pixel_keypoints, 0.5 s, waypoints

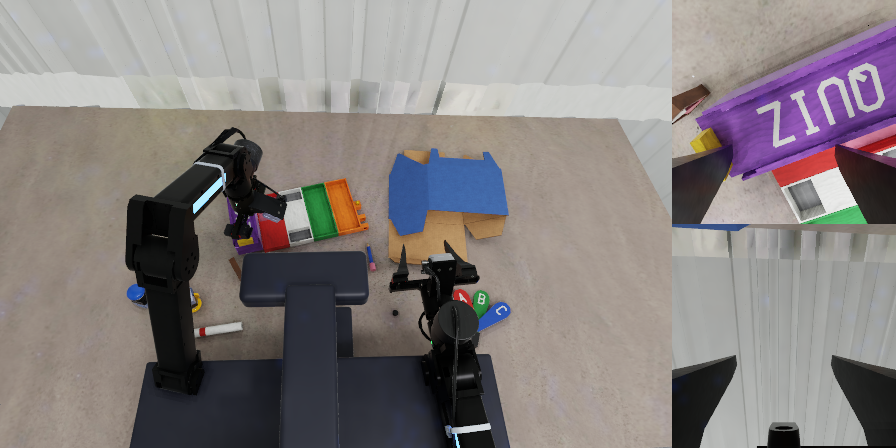R 181 50 793, -10 -85 51, -100 9 -4, 84. L -214 -6 969, -2 49 87, 17 -86 49, 77. Camera 945, 1 -49 -87

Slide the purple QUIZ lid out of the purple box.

L405462496420476498408530492
